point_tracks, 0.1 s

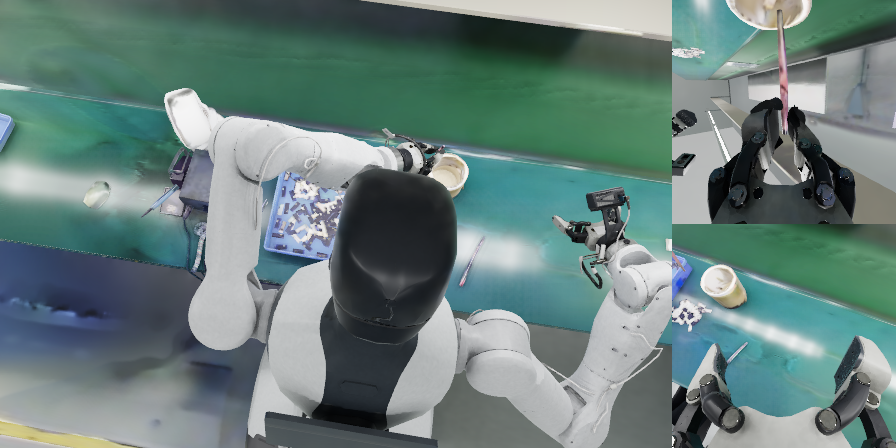R 548 -29 1207, -18 -59 78, 98 -20 7, 120. L 241 -171 1304, 76 -22 62, -46 -85 26, 6. Camera 1428, 0 -29 -96
0: (610.6, 244.5, 1.113)
1: (550.0, 217.6, 1.202)
2: (608.7, 204.9, 1.213)
10: (401.4, 160.6, 1.231)
11: (432.4, 149.1, 1.308)
12: (437.9, 157.9, 1.301)

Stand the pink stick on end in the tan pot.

10: (399.2, 156.7, 1.241)
11: (434.2, 148.7, 1.311)
12: (437.5, 155.8, 1.306)
